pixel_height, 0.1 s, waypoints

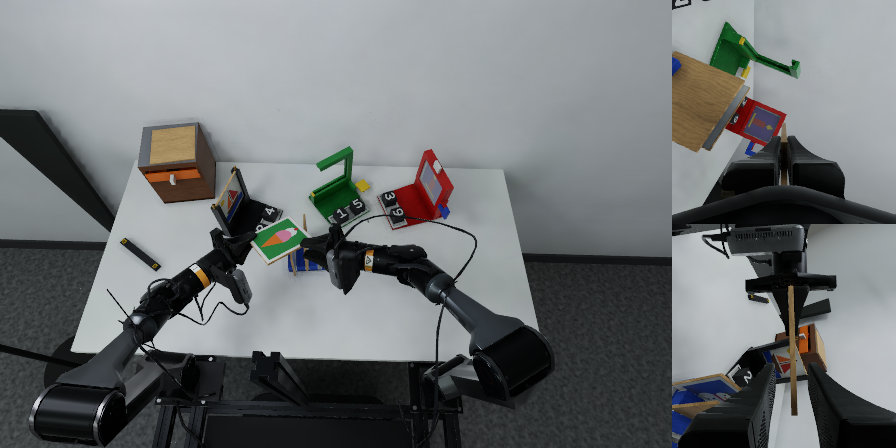R -51 746 336, -93 26 26, -14 -91 40, 26. L -184 781 377, 65 21 73, -13 -91 38, 5. Camera 1001, 1 88 47, 100 -1 0

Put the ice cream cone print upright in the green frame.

R308249254500500500500 L252239219500500501495
